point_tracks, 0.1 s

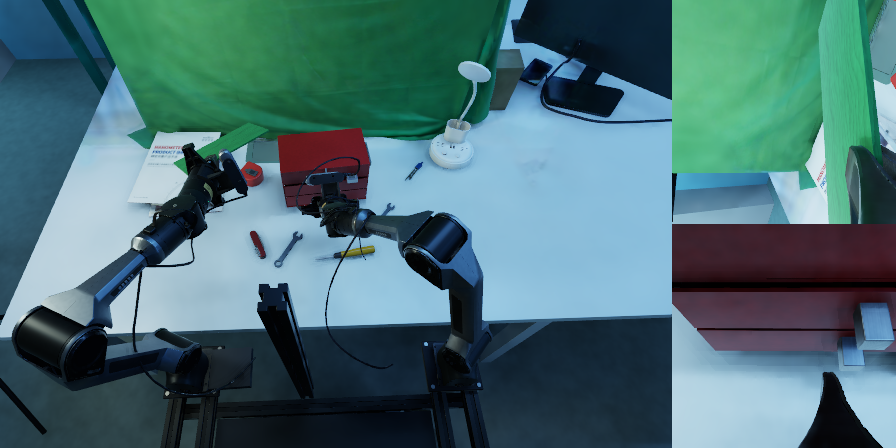R -22 -60 1016, -11 -22 97, 99 -12 9, 38. L -274 -140 840, -4 -60 80, 27 76 59, 4. Camera 914, 0 -54 -84
0: (332.4, 210.2, 0.900)
1: (317.0, 202.9, 1.014)
2: (338.3, 200.5, 1.019)
10: (199.4, 189.0, 0.744)
11: (215.1, 165.3, 0.847)
12: (210.1, 156.0, 0.833)

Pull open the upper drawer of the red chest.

0: (332.6, 200.0, 0.881)
1: (317.9, 196.7, 0.997)
2: (339.0, 194.3, 1.002)
10: (199.5, 189.0, 0.744)
11: (214.7, 164.6, 0.846)
12: (210.5, 156.8, 0.834)
